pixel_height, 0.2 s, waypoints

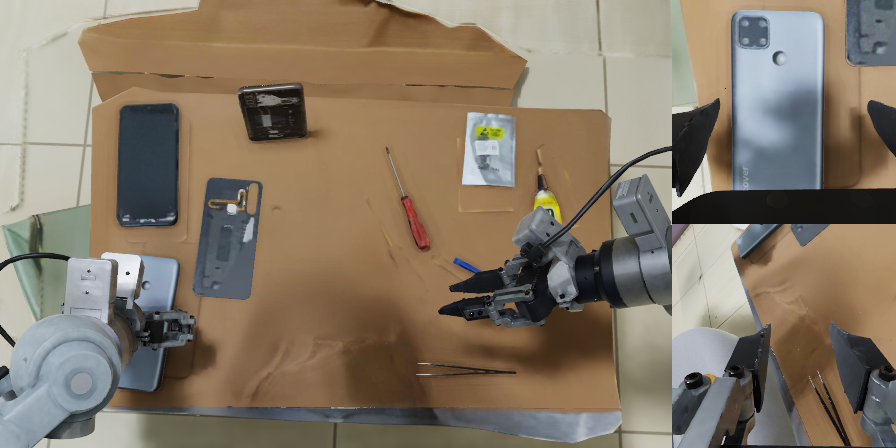R 127 1080 252, -82 57 -1, 37 56 74, 37. L -228 1181 262, 4 93 38, 99 0 -10, 92. Camera 1224, 0 95 30, 100 0 0

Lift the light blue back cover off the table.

R453300143499497499499 L137314040497501501501
